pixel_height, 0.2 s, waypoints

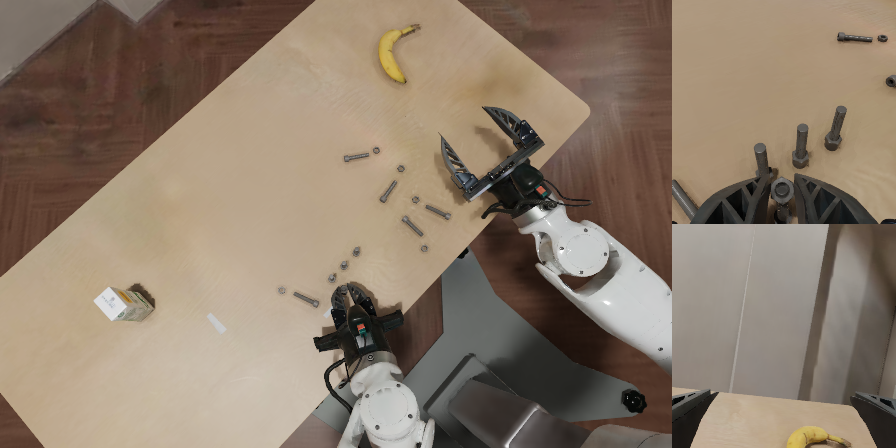R 206 710 323, -62 -11 78, 78 -16 60, 79. L 7 834 71, -24 60 76, 96 0 30, 12. Camera 892, -1 97 23, 100 1 0

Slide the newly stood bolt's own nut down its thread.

L345292052466500490494
